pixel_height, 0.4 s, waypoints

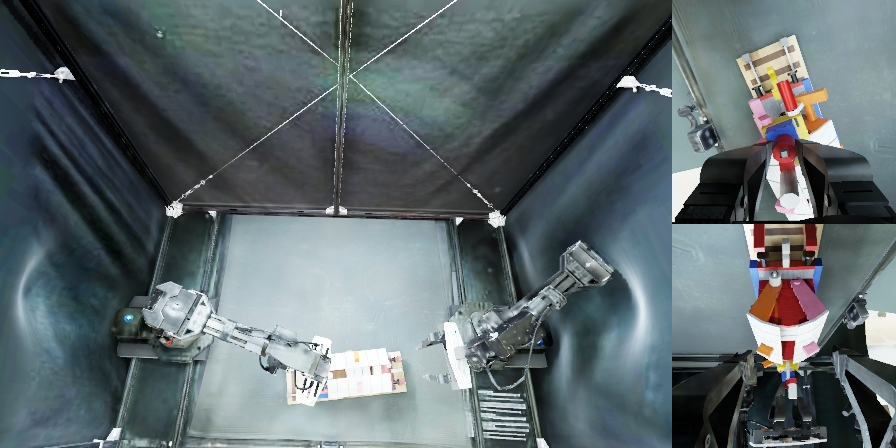R 249 1016 118, -55 83 -6, 10 -1 -99, 61. L -19 1038 88, 2 100 0, 27 -1 96, 19. Camera 1235, 2 89 45, 100 -2 0

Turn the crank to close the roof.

R423362220500499501501 L318375197500504500515
